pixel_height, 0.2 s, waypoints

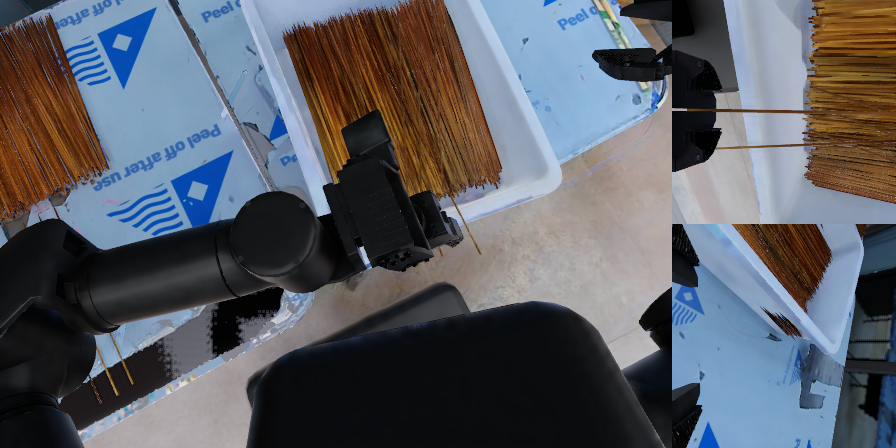R 412 636 431, -67 59 45, 58 4 82, 82. L 141 632 98, 42 91 2, 85 -40 33, 2. Camera 823, 0 98 20, 100 0 0

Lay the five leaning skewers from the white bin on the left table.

L428241213508500502498
